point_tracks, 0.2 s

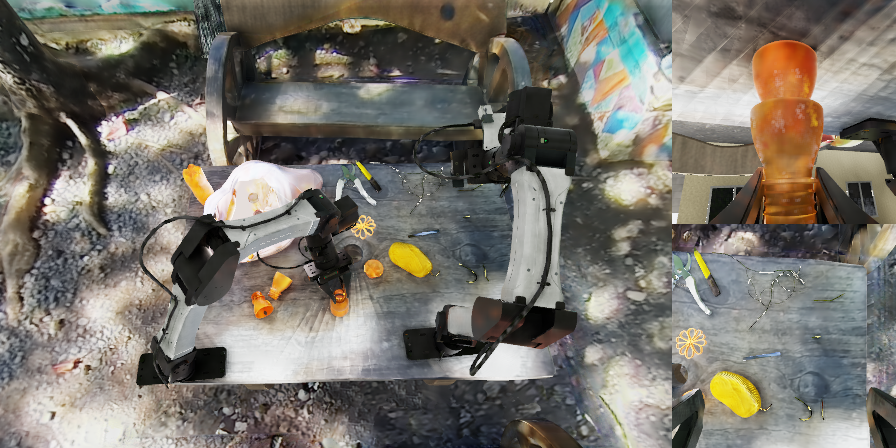R 287 -107 767, -1 -1 100, 100 -8 1, 98. L 6 163 877, 29 88 37, 91 -38 18, 30. Camera 937, -1 -47 -88
0: (505.4, 161.9, 0.647)
1: (449.1, 173.1, 0.766)
2: (507.3, 168.7, 0.767)
10: (322.9, 250.1, 0.833)
11: (348.5, 290.3, 0.881)
12: (328.9, 299.2, 0.872)

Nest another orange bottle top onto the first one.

0: (505.4, 161.9, 0.647)
1: (449.1, 173.0, 0.766)
2: (507.4, 168.6, 0.767)
10: (322.1, 253.4, 0.843)
11: (344.3, 294.6, 0.890)
12: (330.1, 300.9, 0.883)
